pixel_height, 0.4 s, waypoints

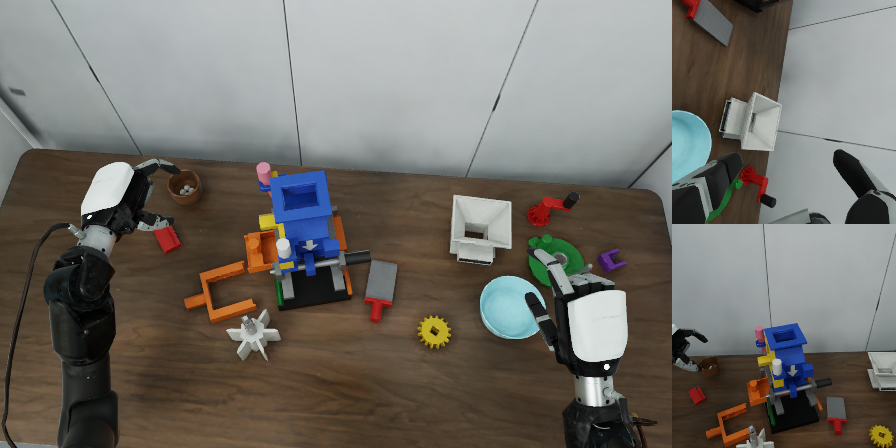R 283 755 279, -32 55 77, -11 -83 55, 70, tips -13 111 183, -9 201 178, -16 123 108, -30 128 112, -51 130 118. L -278 814 450, 64 74 21, 10 -35 93, 71, tips 53 116 170, 49 206 163, 39 129 100, 54 131 101, 76 130 103. Camera 1005, 0 90 44, 100 0 0

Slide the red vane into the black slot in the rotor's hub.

R529279250500500500506i500499500m500500500 L144212106477450480507t500500500i500500500
